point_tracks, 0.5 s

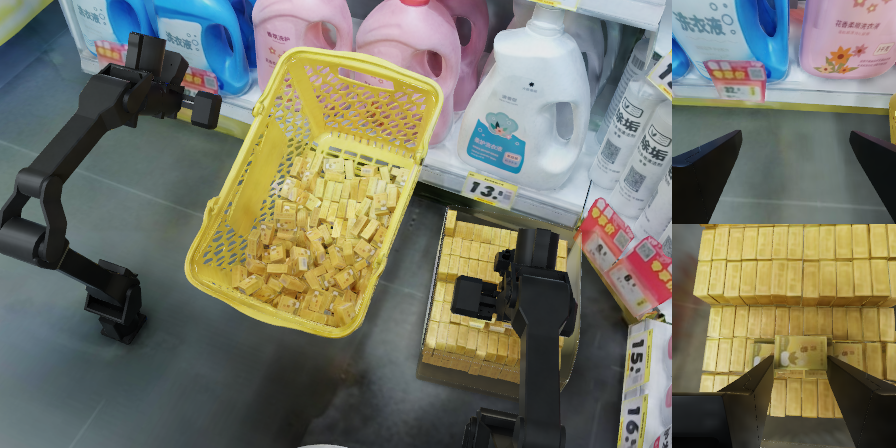R 279 141 1051, 5 17 98, 98 20 -9, 37. L -276 -231 1198, 28 -15 95, 93 28 -23, 86. Camera 1064, 0 -63 -78
0: (520.3, 305.1, 0.933)
1: (486.3, 305.0, 1.054)
2: (520.7, 312.1, 1.049)
10: (155.9, 100.1, 1.084)
11: (215.4, 109.4, 1.186)
12: (166.4, 96.0, 1.210)

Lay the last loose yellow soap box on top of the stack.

0: (518.9, 308.6, 0.937)
1: (486.5, 308.3, 1.057)
2: (518.2, 314.8, 1.052)
10: (155.9, 100.0, 1.084)
11: (215.4, 109.3, 1.186)
12: (166.4, 96.0, 1.210)
